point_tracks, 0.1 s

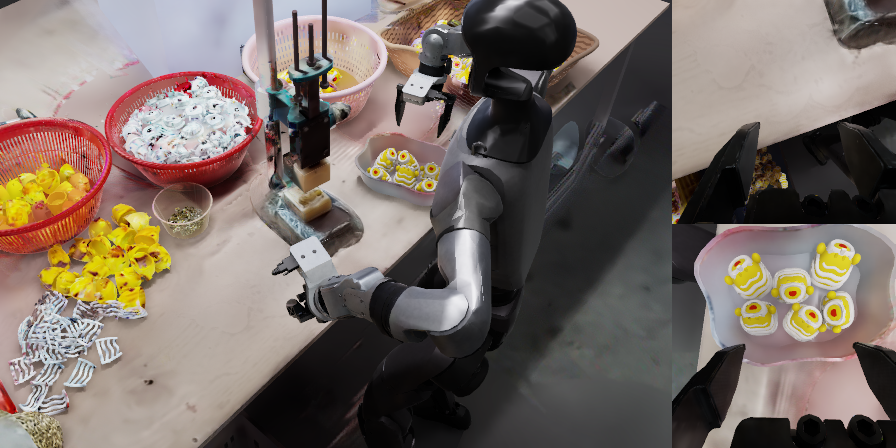R 167 -196 1414, -14 87 48, -88 -33 33, 81. L -43 120 1111, -30 12 95, 88 -35 32, 58. Camera 1004, 0 -68 -73
0: (431.5, 68.6, 1.356)
1: (442.6, 133.7, 1.397)
2: (396.3, 119.6, 1.430)
10: (331.1, 299.1, 0.997)
11: (330.7, 290.8, 1.123)
12: (286.9, 309.7, 1.098)

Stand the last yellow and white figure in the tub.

0: (431.9, 66.1, 1.356)
1: (442.8, 131.6, 1.395)
2: (396.3, 117.3, 1.429)
10: (331.1, 299.0, 0.997)
11: (330.5, 290.8, 1.123)
12: (286.9, 309.6, 1.098)
